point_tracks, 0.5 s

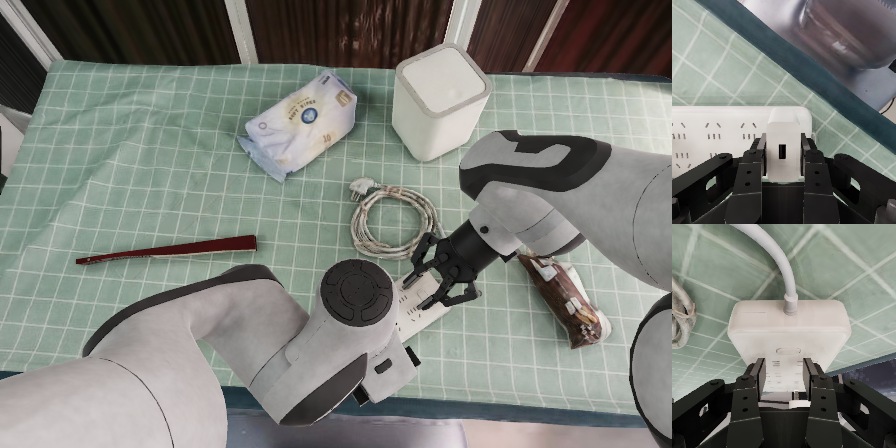R 141 115 836, -61 64 46, 54 77 -35, 34. L 28 197 762, 2 41 91, -84 51 -20, 24. Camera 863, -2 -41 -91
0: (471.5, 248.0, 0.780)
1: (409.9, 279.0, 0.845)
2: (429.0, 305.0, 0.826)
10: (355.0, 335.8, 0.652)
11: (342.2, 359.5, 0.757)
12: (366.1, 343.5, 0.766)

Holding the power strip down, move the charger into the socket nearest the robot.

0: (470.6, 250.4, 0.784)
1: (409.6, 281.2, 0.850)
2: (428.6, 307.1, 0.831)
10: (353.8, 337.4, 0.665)
11: (347.7, 356.3, 0.773)
12: (358.3, 349.2, 0.777)
